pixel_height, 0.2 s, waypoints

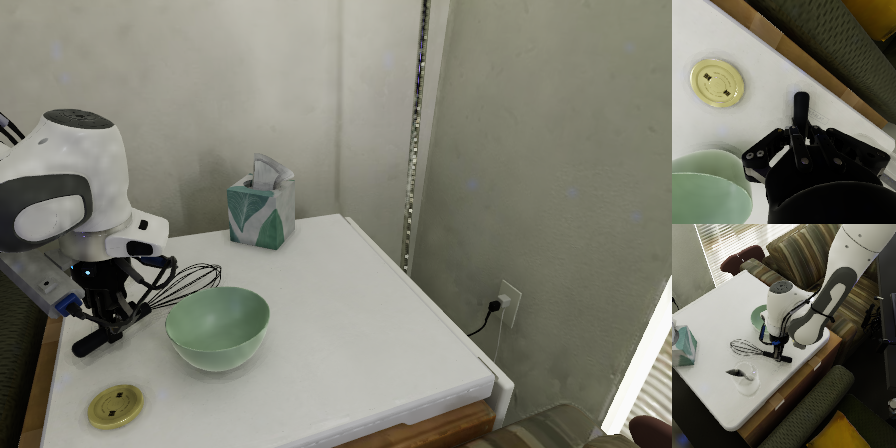R -326 470 532, -13 99 9, -80 -16 58, 18. Camera 492, 2 45 89, 100 -4 0

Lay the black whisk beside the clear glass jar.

R110332022500500500482
